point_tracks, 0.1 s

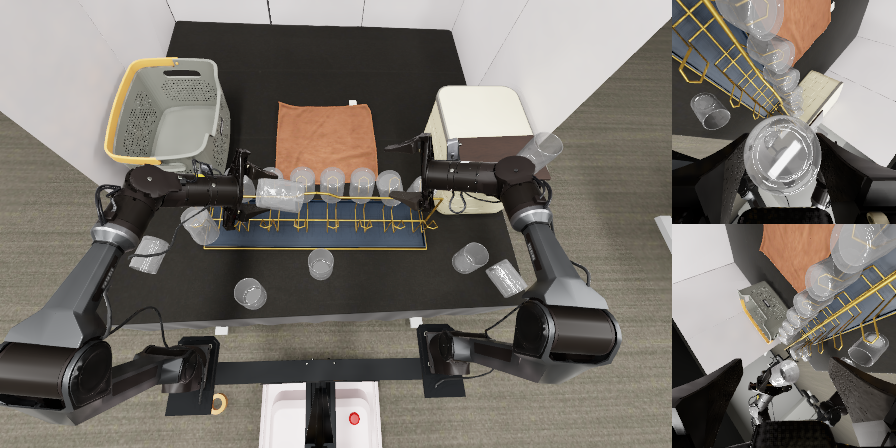R 124 -111 644, -83 -15 54, 17 85 49, 97. L -145 -68 630, 70 -7 72, 30 -88 -37, 66. Camera 850, 4 -40 -92
0: (451.8, 176.0, 0.579)
1: (391.7, 145.7, 0.615)
2: (395.7, 197.0, 0.672)
10: (209.9, 190.8, 0.544)
11: (271.4, 172.3, 0.614)
12: (262.6, 209.9, 0.646)

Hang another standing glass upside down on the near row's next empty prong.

0: (464.8, 171.4, 0.570)
1: (403.9, 142.8, 0.618)
2: (411.3, 193.2, 0.677)
10: (206.1, 192.1, 0.536)
11: (264.6, 176.9, 0.620)
12: (254.4, 208.8, 0.646)
